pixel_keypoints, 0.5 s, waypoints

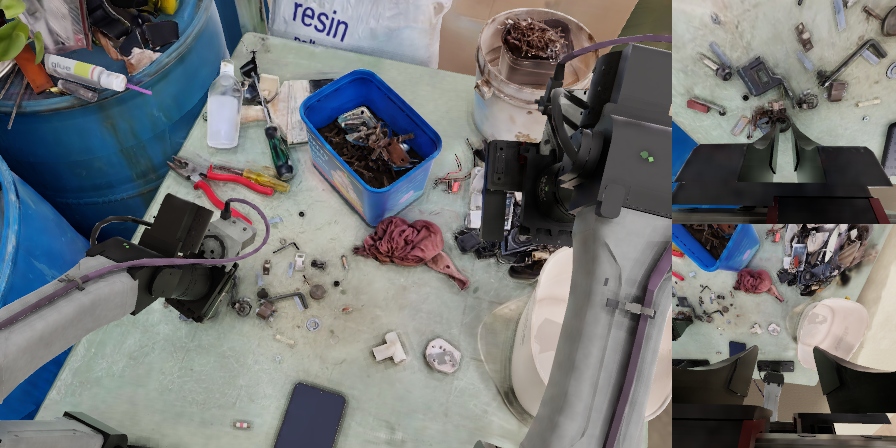R 219 9 589, 5 4 100, 99 8 -6, 87. L -201 126 832, 23 19 96, 81 51 -29, 18. Camera 815, 0 -49 -87

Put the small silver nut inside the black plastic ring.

R737508500 L363636419413650430391625432
